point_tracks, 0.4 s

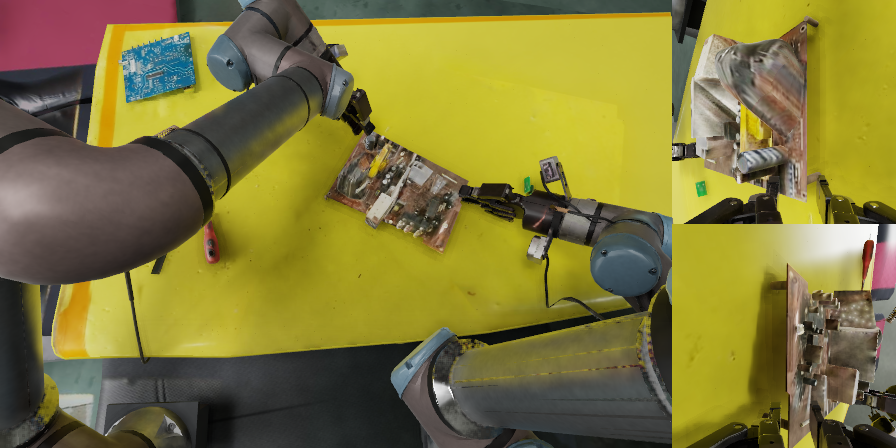R 263 -59 749, -77 -28 58, -49 -33 -81, 26. L 55 -199 777, 59 57 57, -56 -23 80, 33. Camera 748, 2 -27 -96
0: (532.1, 209.9, 0.680)
1: (470.1, 198.7, 0.768)
2: (465.4, 189.6, 0.730)
10: (328.0, 82.1, 0.709)
11: (355.0, 127.6, 0.799)
12: (370.7, 128.3, 0.756)

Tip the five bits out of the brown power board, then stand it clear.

0: (523.2, 208.5, 0.689)
1: (463.0, 197.6, 0.777)
2: (458.0, 188.5, 0.739)
10: (332.4, 89.0, 0.718)
11: (358.7, 133.2, 0.807)
12: (374.2, 134.1, 0.765)
